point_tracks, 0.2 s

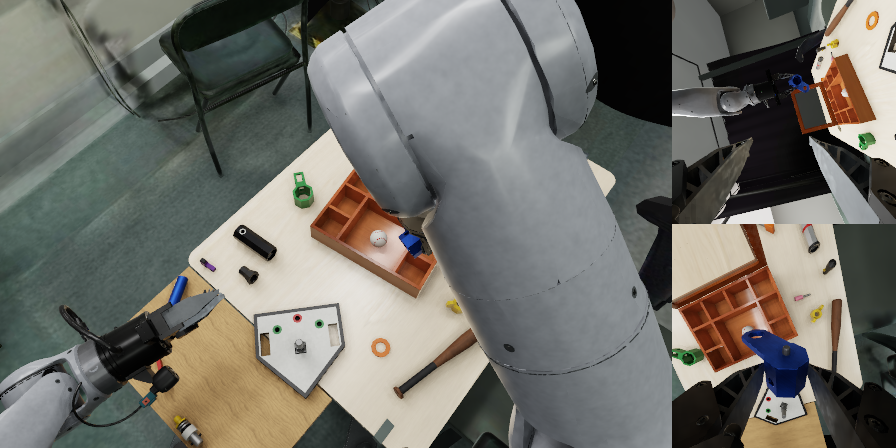R 131 25 761, 8 46 88, 53 73 -43, 42. L -174 98 660, 82 -53 21, -11 22 97, 66. Camera 902, 0 -47 -88
0: (422.9, 202.5, 0.655)
1: (405.0, 225.4, 0.774)
2: (427.9, 253.6, 0.748)
10: (135.5, 342.2, 0.635)
11: (217.1, 295.3, 0.702)
12: (208.3, 291.0, 0.618)

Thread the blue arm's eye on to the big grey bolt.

0: (413.4, 195.4, 0.641)
1: (401.6, 229.2, 0.752)
2: (409.3, 238.3, 0.744)
10: (136.3, 341.9, 0.637)
11: (217.8, 293.7, 0.700)
12: (206.2, 290.0, 0.615)
